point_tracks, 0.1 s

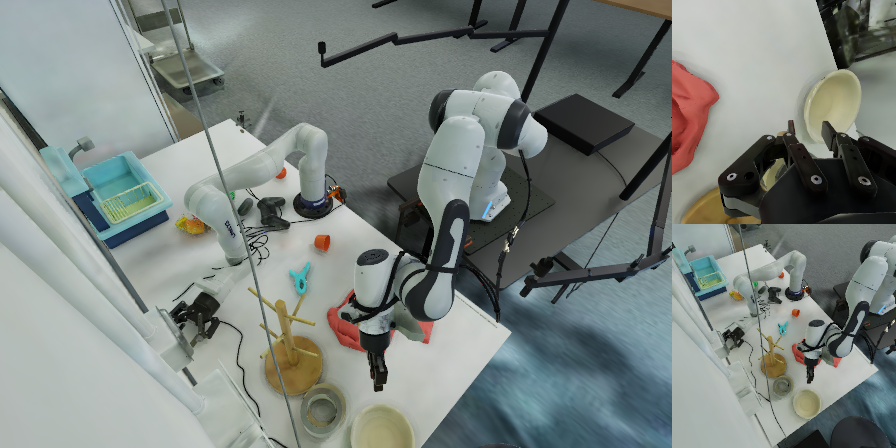R 102 391 917, 7 94 35, 13 34 -93, 39. Camera 1049, 0 -65 -76
0: (375.1, 340.7, 0.876)
1: (373.9, 371.9, 0.945)
2: (379.4, 389.3, 0.890)

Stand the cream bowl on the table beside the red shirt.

0: (373.8, 342.5, 0.872)
1: (372.8, 374.4, 0.939)
2: (377.8, 391.8, 0.884)
